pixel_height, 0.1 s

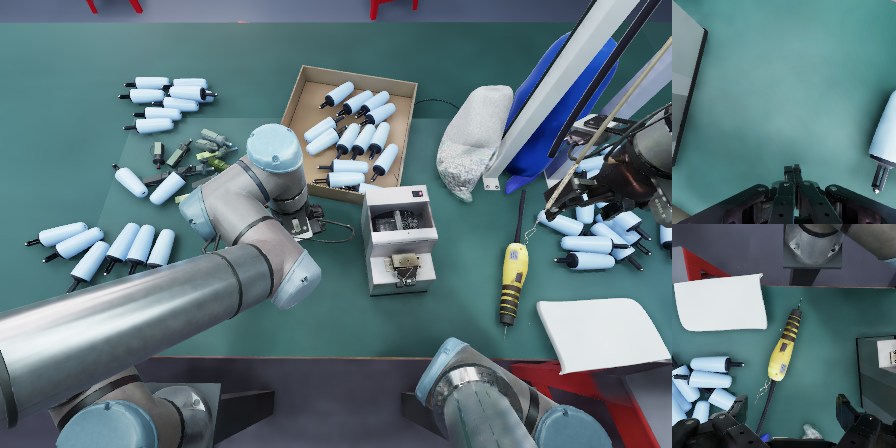R 392 496 250, -1 100 0, -100 -1 1, 87. L -92 693 306, 0 100 0, -95 0 -32, 2. Camera 757, -1 90 43, 100 1 0

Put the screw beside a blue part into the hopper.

R574215261500500500499 L298233066500500500498
